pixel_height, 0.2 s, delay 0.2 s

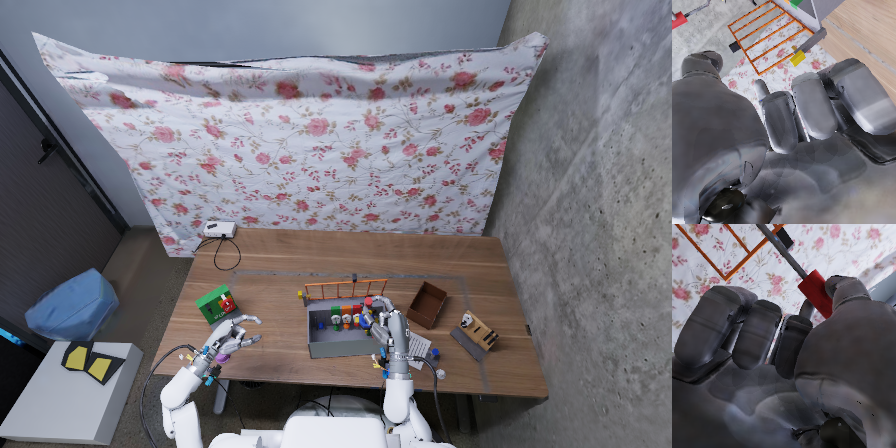R 84 938 489, -67 17 72, -69 23 -69, 18, tips -49 -147 232, -48 -174 232, -22 -137 133, -3 -139 130, 16 -145 125. L -259 1030 450, 97 25 7, -12 19 97, 40, tips -78 138 222, -77 187 222, -35 144 124, -15 144 123, 4 153 118. Camera 1332, -1 76 65, 100 2 0

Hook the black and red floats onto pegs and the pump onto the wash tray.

R390304398505509498482t500500500i500501500m500500500 L259331302500500500502t500501500i500499500m500500500
